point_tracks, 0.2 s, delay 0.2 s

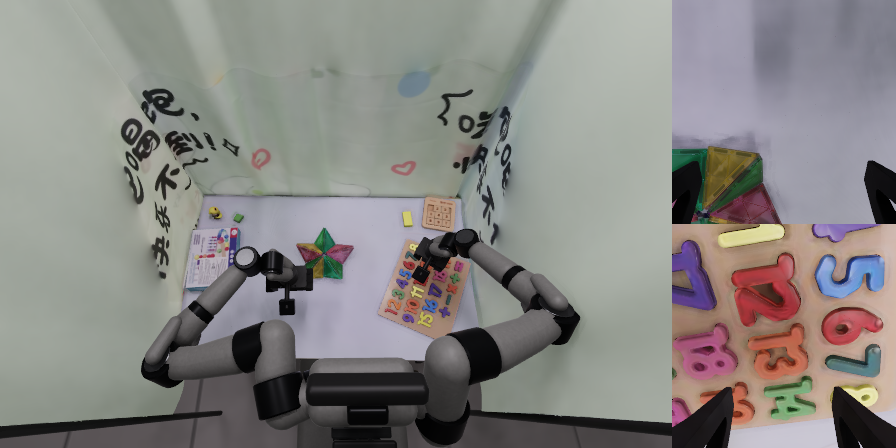R 307 129 1175, 2 45 89, -83 -49 27, 52. L -135 193 1078, 1 47 88, -100 4 0, 89. Camera 1188, -2 -45 -89
0: (436.2, 248.6, 1.068)
1: (437.5, 268.1, 1.165)
2: (418.1, 256.8, 1.185)
10: (286.9, 272.9, 0.972)
11: (274.4, 287.3, 1.078)
12: (310.0, 286.0, 1.078)

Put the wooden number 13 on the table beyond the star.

0: (437.4, 248.3, 1.090)
1: (439.2, 266.3, 1.190)
2: (418.7, 257.8, 1.205)
10: (286.9, 272.9, 0.972)
11: (274.5, 287.3, 1.078)
12: (310.0, 286.0, 1.078)
